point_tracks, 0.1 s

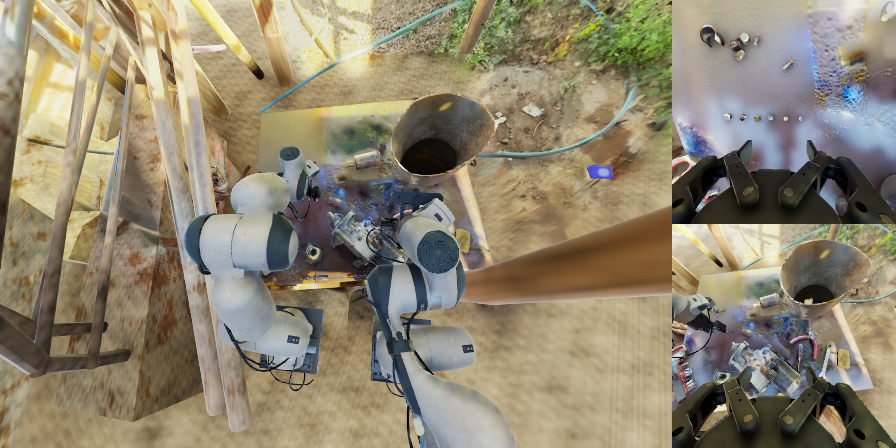R 198 -10 768, 8 -17 98, 100 6 -7, 89. L -141 -115 1165, 3 33 94, 100 7 -6, 89. Camera 1125, -4 -34 -94
0: (409.7, 228.1, 0.650)
1: (383.4, 219.7, 0.772)
2: (420.1, 221.7, 0.764)
10: (300.8, 186.5, 1.052)
11: (316.9, 199.6, 1.162)
12: (293.4, 198.2, 1.168)

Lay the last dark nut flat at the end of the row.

10: (300.3, 186.7, 1.047)
11: (316.7, 200.2, 1.156)
12: (293.1, 198.6, 1.163)
